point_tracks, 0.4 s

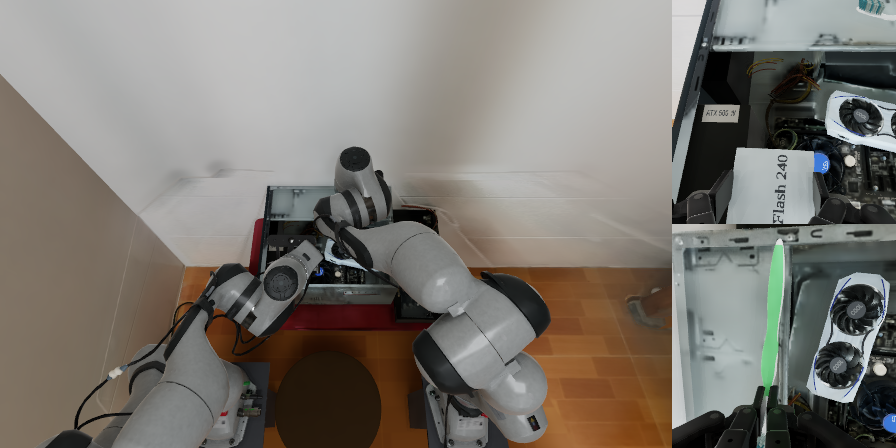R 37 -46 1155, -1 29 96, -1 96 -29, 7. L -115 120 1074, -2 0 100, 100 1 2, 68. Camera 1222, 0 -48 -88
0: (349.4, 195.6, 1.040)
1: (347.7, 205.5, 1.159)
2: (347.7, 213.5, 1.151)
10: (292.6, 269.9, 0.954)
11: (311.9, 265.0, 1.075)
12: (281.7, 264.7, 1.074)

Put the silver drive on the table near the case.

0: (342.4, 183.4, 1.076)
1: (341.9, 195.5, 1.194)
2: (341.9, 201.3, 1.188)
10: (325.8, 309.9, 0.905)
11: (335.6, 299.1, 1.025)
12: (318.2, 299.1, 1.025)
